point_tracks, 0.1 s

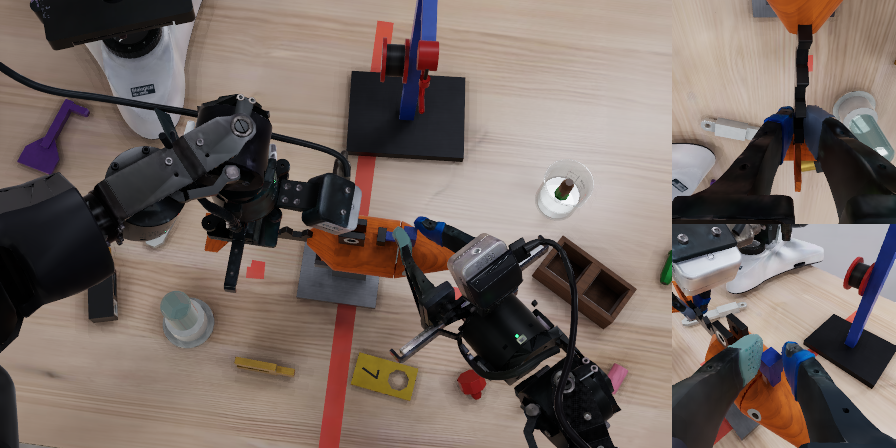R 67 7 784, -58 -68 45, 80 -56 19, 16. L -77 4 844, 1 32 95, -14 94 -31, 6. Camera 910, 0 -32 -95
0: (501.5, 330.7, 0.730)
1: (395.7, 243.6, 0.781)
2: (427.4, 220.8, 0.788)
10: (241.4, 182.9, 0.730)
11: (252.8, 240.8, 0.839)
12: (257.5, 215.3, 0.848)

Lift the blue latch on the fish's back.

0: (501.2, 329.7, 0.728)
1: (402.7, 238.6, 0.783)
2: (420.4, 225.7, 0.786)
10: (243.4, 184.7, 0.729)
11: (254.6, 238.7, 0.840)
12: (258.2, 219.0, 0.846)
